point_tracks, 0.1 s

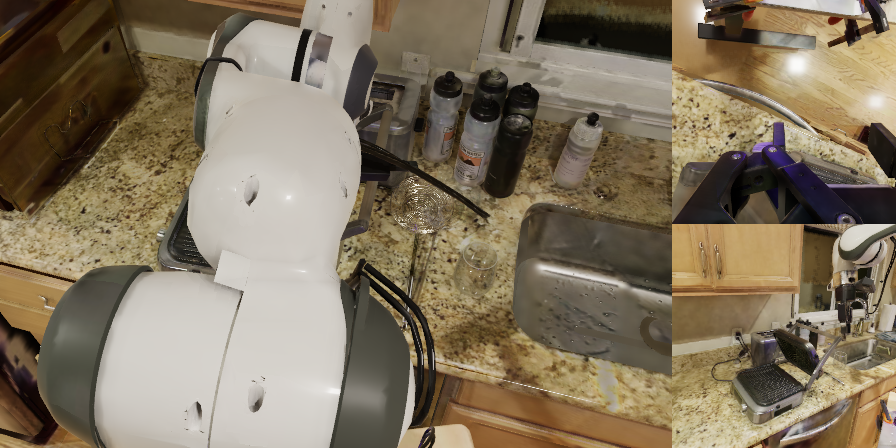R -52 6 891, -18 80 57, -96 -1 -28, 64. Camera 1046, 0 -64 -77
0: (313.3, 157.9, 0.823)
1: (328.2, 228.5, 0.903)
2: (272.6, 227.8, 0.880)

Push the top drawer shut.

0: (289.0, 166.0, 0.828)
1: (294.5, 232.5, 0.907)
2: (266.2, 232.2, 0.897)
